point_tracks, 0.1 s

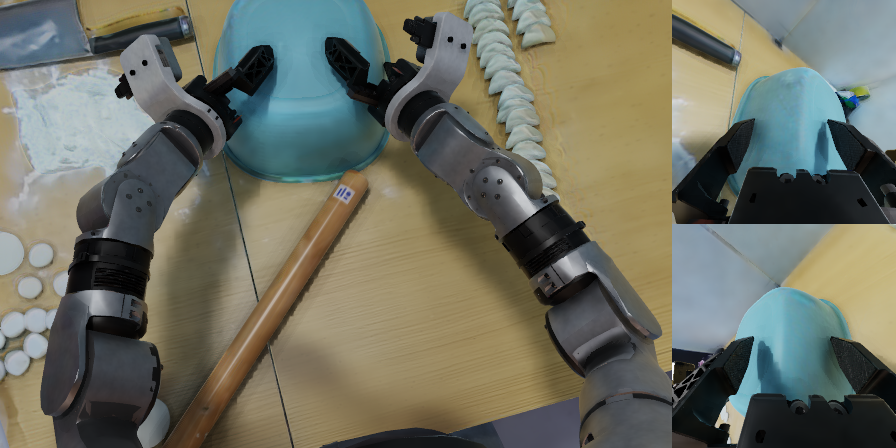R 27 -173 707, -48 -64 61, 71 12 69, 82. L -102 -159 704, 33 -66 68, 71 -31 -64, 82. Camera 723, 0 -25 -97
0: (426.2, 120.3, 0.635)
1: (325.8, 41.9, 0.672)
2: (394.1, 70.5, 0.743)
10: (181.2, 135.4, 0.623)
11: (269.3, 45.6, 0.672)
12: (208.0, 90.4, 0.737)

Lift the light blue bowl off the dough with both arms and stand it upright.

0: (417.9, 123.3, 0.634)
1: (314.8, 48.2, 0.672)
2: (384.0, 74.5, 0.742)
10: (192.0, 134.5, 0.622)
11: (283.4, 46.3, 0.669)
12: (221.5, 89.4, 0.736)
